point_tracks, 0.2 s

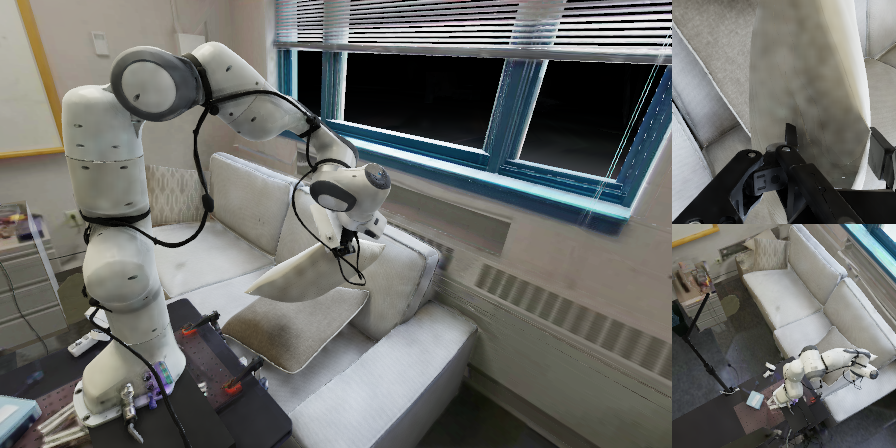R -4 66 994, -28 51 81, -33 -84 42, 48. Camera 1058, 5 -90 -44
0: (346.9, 225.6, 0.897)
1: (338.5, 255.4, 0.979)
2: (331.2, 236.0, 1.008)

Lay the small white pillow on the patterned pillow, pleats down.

0: (343.9, 242.9, 0.909)
1: (332.5, 257.9, 1.013)
2: (330.3, 249.0, 1.020)
